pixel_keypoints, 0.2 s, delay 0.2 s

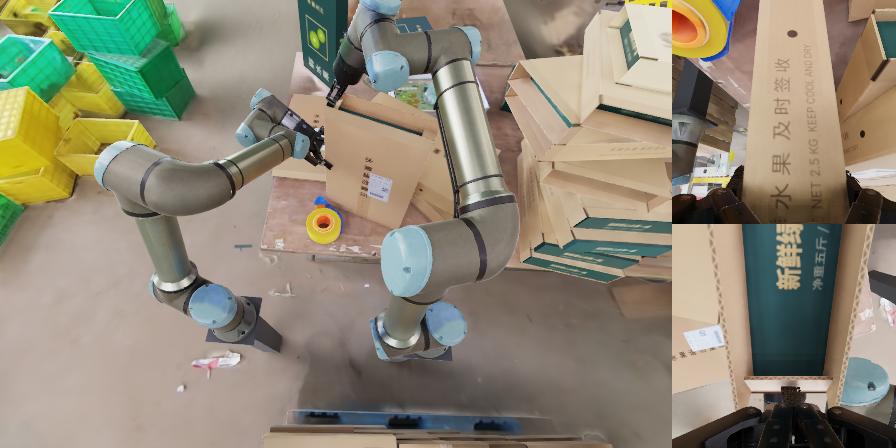R -14 -341 850, -34 30 89, -41 80 -43, 1. L -3 -229 1049, 79 55 27, 41 -80 43, 74. Camera 1363, 0 -47 -88

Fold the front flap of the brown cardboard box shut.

R523276480507322480505326485 L471371500502395492496411508
